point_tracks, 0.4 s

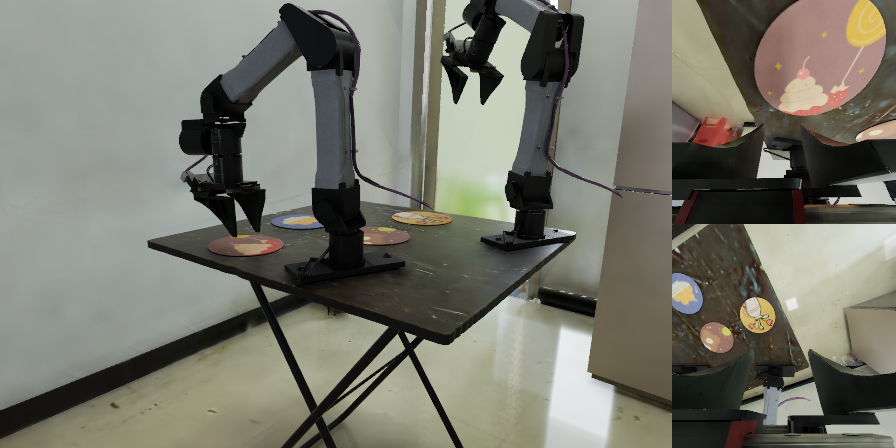R 346 -328 1266, -24 73 64, 90 -9 44, 87. L -183 8 960, 2 98 19, 62 -16 77, 56. Camera 289, 1 -97 -23
0: (489.2, 54.1, 1.189)
1: (452.7, 97.6, 1.242)
2: (484.6, 98.7, 1.289)
10: (239.8, 167.1, 0.938)
11: (257.5, 225.0, 0.989)
12: (228.1, 231.3, 0.931)

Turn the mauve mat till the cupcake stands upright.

0: (489.2, 54.1, 1.189)
1: (452.6, 97.5, 1.242)
2: (484.5, 98.7, 1.289)
10: (227.9, 172.2, 0.930)
11: (239.1, 227.4, 0.997)
12: (224.2, 238.0, 0.924)
